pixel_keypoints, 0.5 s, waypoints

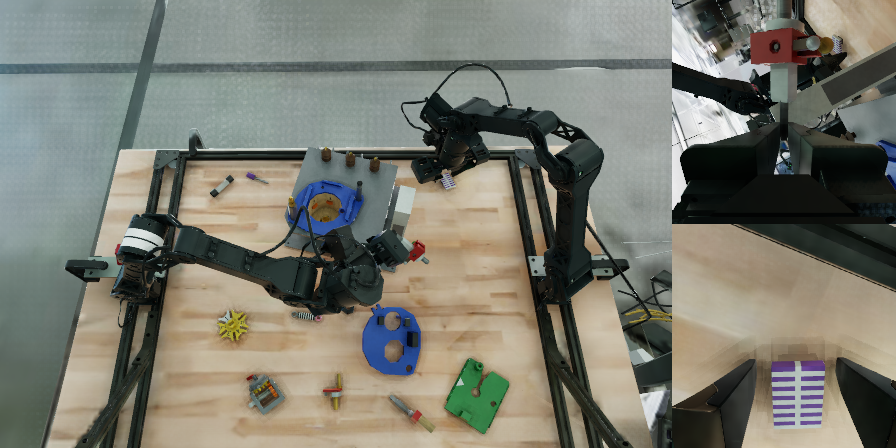R 277 -120 1175, 1 43 90, 94 -32 14, 46. L 105 24 881, 62 -56 54, -46 30 84, 6. Camera 1023, -1 -43 -90

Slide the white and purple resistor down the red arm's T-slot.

R618390500604432503611428497 L517577500552520497557517503
